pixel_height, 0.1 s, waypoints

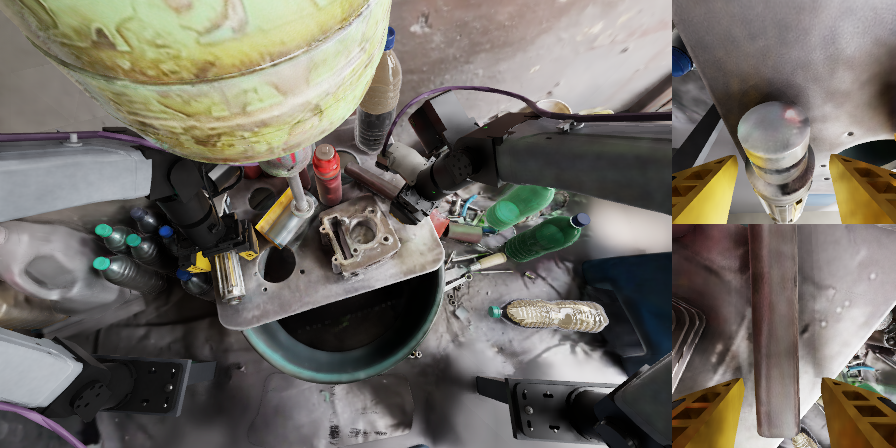R 121 524 269, -26 95 19, 60 0 80, 56. L -217 521 150, 6 97 -25, 96 1 28, 67. Camera 542, -3 92 38, 100 4 0

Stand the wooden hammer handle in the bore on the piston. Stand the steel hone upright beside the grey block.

R407199019500499500499 L229264022492498497501
